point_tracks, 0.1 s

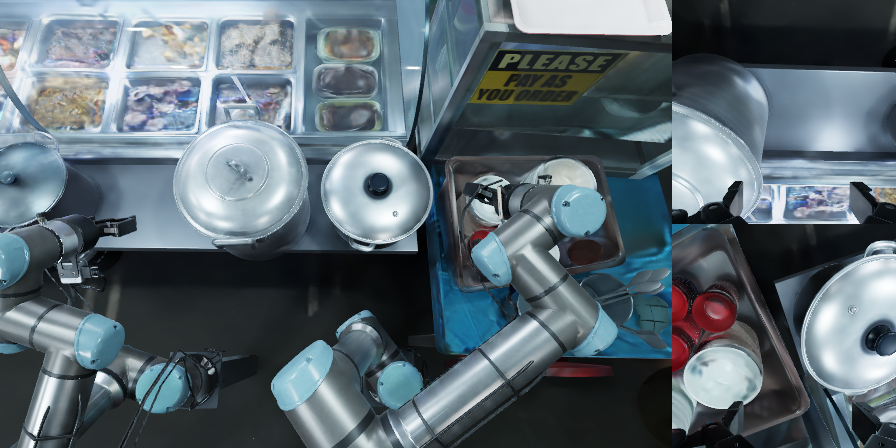R 343 -60 850, -6 -14 99, -94 -34 -10, 88. L -503 -8 837, -1 -22 98, -100 2 0, 87. Camera 1242, 0 -30 -95
0: (512.4, 202.1, 0.731)
1: (505.6, 206.1, 0.855)
2: (463.9, 190.0, 0.845)
10: (78.9, 233.2, 0.720)
11: (91.0, 220.7, 0.837)
12: (138.2, 219.9, 0.837)

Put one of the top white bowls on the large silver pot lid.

0: (571.8, 192.5, 0.746)
1: (549.0, 204.5, 0.874)
2: (517.6, 176.0, 0.855)
